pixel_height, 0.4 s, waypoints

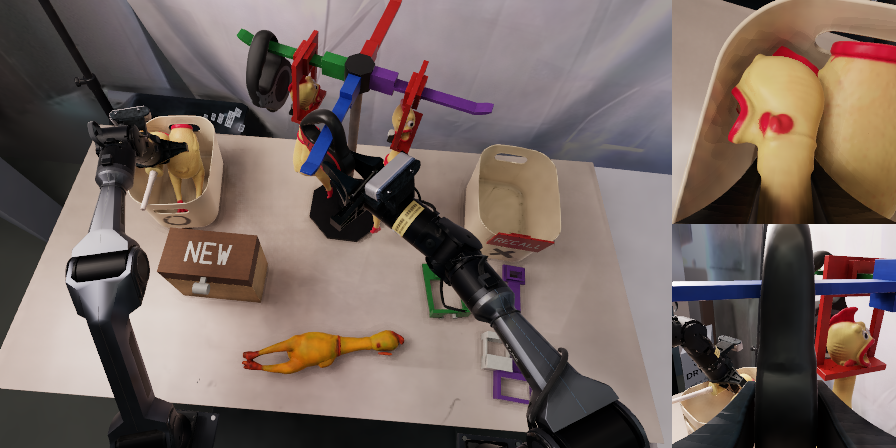R 15 512 360, -73 -1 68, 68 0 73, 29. L -400 772 556, -11 86 50, 98 0 22, 22. Camera 902, 2 90 44, 100 -2 0

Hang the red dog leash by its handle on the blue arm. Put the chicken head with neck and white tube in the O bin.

R342161382500501498471 L162160119492501498478
